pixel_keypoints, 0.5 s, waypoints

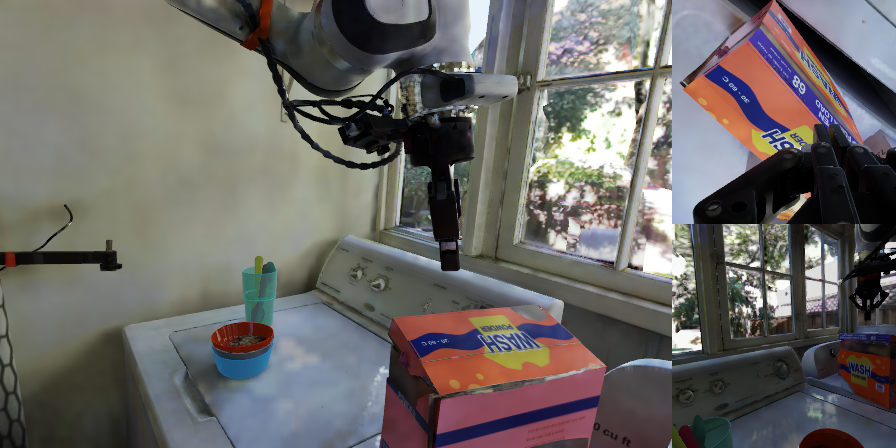R 137 43 466, 11 99 9, 32 -12 94, 3. Camera 422, 7 -98 -16

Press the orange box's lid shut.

R644422481645575491646570481
